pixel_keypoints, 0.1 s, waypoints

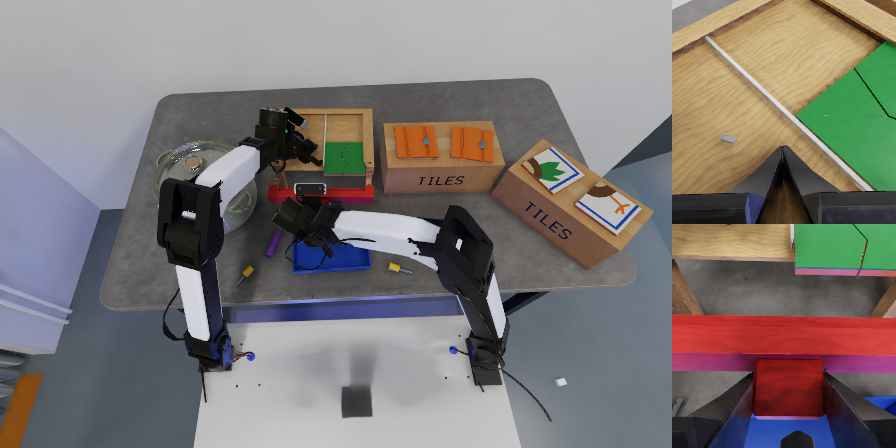R -38 -46 874, 3 -37 93, 100 1 -3, 40. L -59 -208 943, 53 -20 82, 74 59 -33, 0. Camera 862, -2 -47 -88

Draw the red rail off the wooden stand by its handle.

R494509505493481503501481505 L447384484480388487473380490
